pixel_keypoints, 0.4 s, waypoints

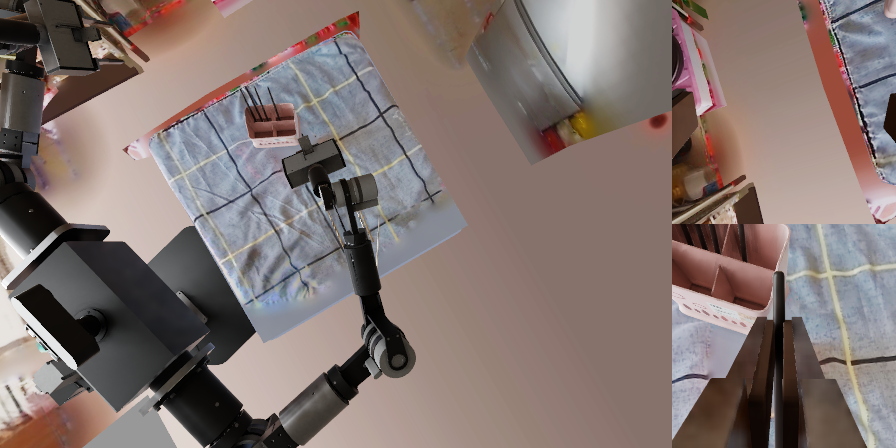R -81 -215 1145, -21 -55 81, 93 -38 -2, 3. L -516 -416 990, 39 -27 88, 21 96 20, 74. Camera 1387, 0 -4 -100

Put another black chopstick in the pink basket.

R461381455448330425453327425
